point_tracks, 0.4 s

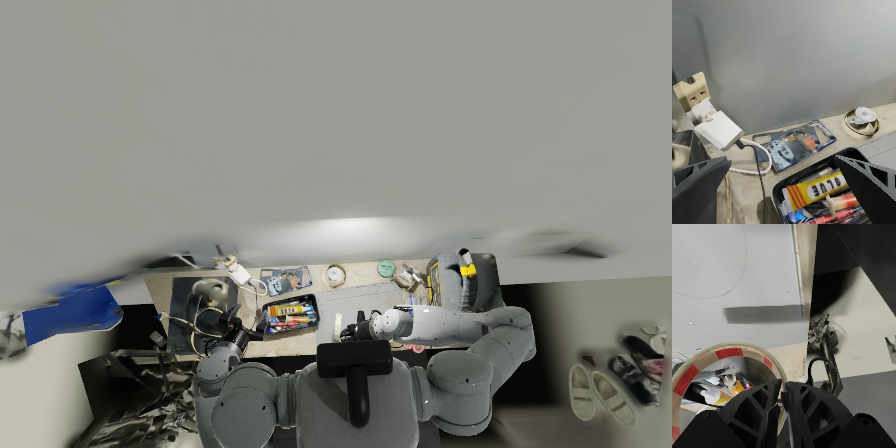R 17 381 1331, -68 35 65, -5 86 -51, 6. L -264 270 1241, 21 -51 83, 97 20 -12, 79. Camera 1473, -1 -39 -92
0: (367.0, 331.4, 1.254)
1: (341.1, 333.8, 1.338)
2: (340.8, 341.6, 1.324)
10: (235.2, 339.5, 1.142)
11: (266.5, 314.2, 1.235)
12: (236.6, 306.8, 1.247)

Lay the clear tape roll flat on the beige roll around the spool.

0: (367.1, 330.4, 1.253)
1: (341.1, 333.5, 1.337)
2: (340.8, 339.5, 1.326)
